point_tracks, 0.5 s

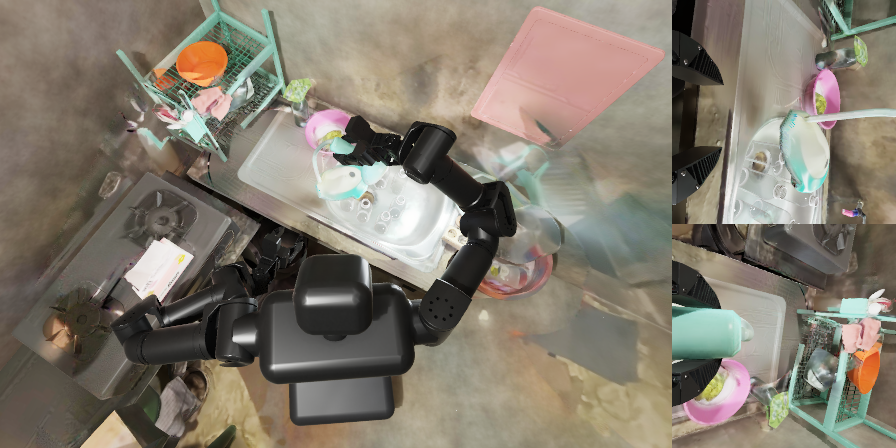R 14 -230 1057, -63 -16 76, 41 -90 15, 47. L -156 32 1227, 32 -59 74, 93 35 -12, 61. Camera 1311, -1 -32 -95
0: (368.2, 148.6, 0.966)
1: (336.1, 158.2, 1.052)
2: (345.1, 139.2, 1.062)
10: (276.6, 255.4, 1.139)
11: (302.4, 237.2, 1.222)
12: (281.4, 229.0, 1.232)

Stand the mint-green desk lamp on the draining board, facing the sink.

0: (340.8, 140.2, 0.975)
1: (313.4, 145.7, 1.063)
2: (315.8, 139.5, 1.066)
10: (276.6, 255.5, 1.139)
11: (302.4, 237.3, 1.222)
12: (281.4, 229.0, 1.232)
